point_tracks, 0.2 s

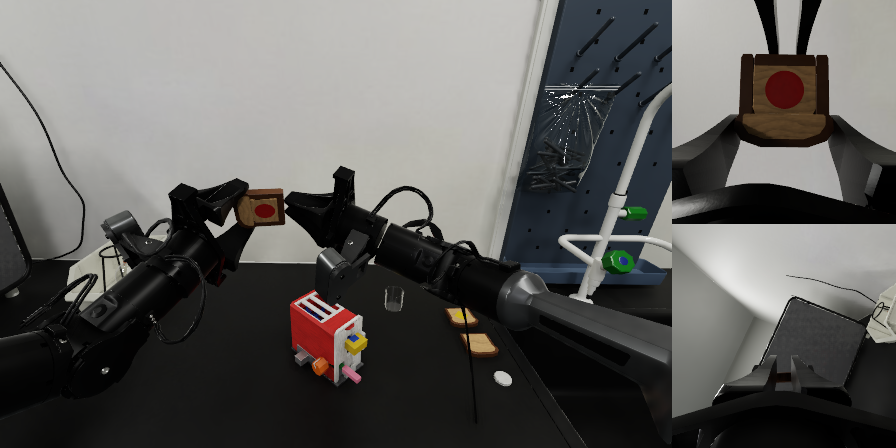R -55 -26 441, -88 -39 26, -8 67 73, 14. L -127 -21 427, 40 -67 63, -6 66 75, 67. Camera 531, 0 -92 -39
0: (375.3, 240.8, 0.410)
1: (295.8, 196.4, 0.429)
2: (296.0, 213.9, 0.454)
10: (176.7, 278.1, 0.352)
11: (245.5, 229.8, 0.460)
12: (235.0, 183.8, 0.395)

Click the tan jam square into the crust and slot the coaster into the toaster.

0: (399.7, 242.8, 0.414)
1: (319.4, 200.1, 0.434)
2: (318.6, 216.6, 0.458)
10: (176.2, 278.5, 0.353)
11: (243.4, 221.1, 0.446)
12: (238.1, 197.0, 0.411)
